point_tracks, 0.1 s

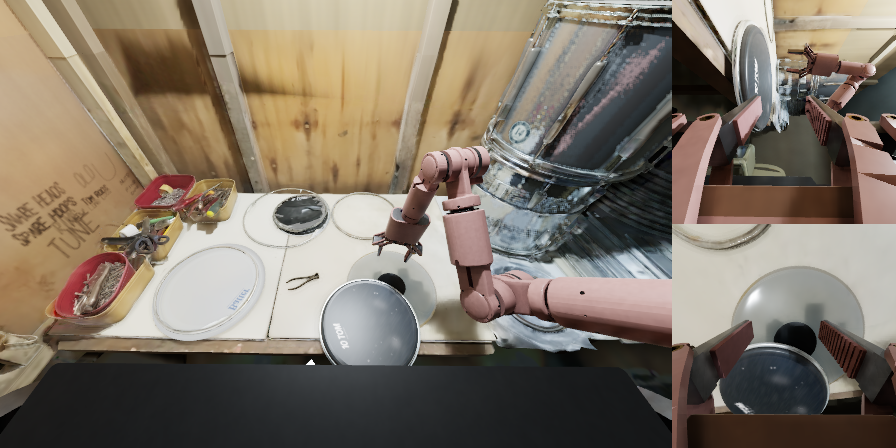R 165 94 673, -3 59 81, 97 21 -12, 71. L -52 311 482, 74 -48 47, 1 -69 -72, 51. Base. Camera 643, 0 -69 -73
0: (402.8, 233.1, 0.577)
1: (376.8, 252.4, 0.679)
2: (407.7, 259.4, 0.668)
10: (260.5, 421.5, 0.426)
11: (310.2, 367.2, 0.457)
12: (312.5, 374.8, 0.508)
base: (0.000, 0.000, 0.000)

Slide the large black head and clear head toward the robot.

0: (412.2, 234.5, 0.586)
1: (384.7, 252.2, 0.687)
2: (410.2, 254.5, 0.690)
10: (267.0, 420.2, 0.452)
11: (313.6, 368.9, 0.482)
12: (315.6, 376.1, 0.534)
